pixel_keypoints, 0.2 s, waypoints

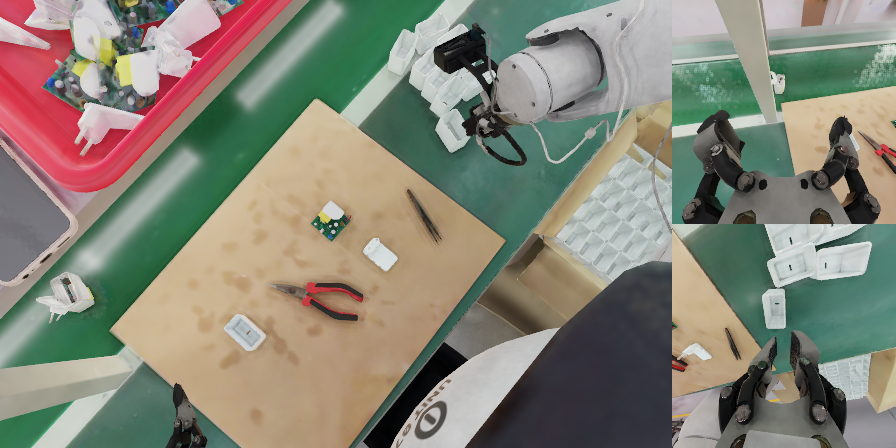R 227 -157 848, -8 4 100, 88 -47 9, 17. L -258 249 678, -64 -66 40, 75 -65 13, 120. Camera 898, 0 -20 -98

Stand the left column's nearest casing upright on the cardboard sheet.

R669319505631357504648343504
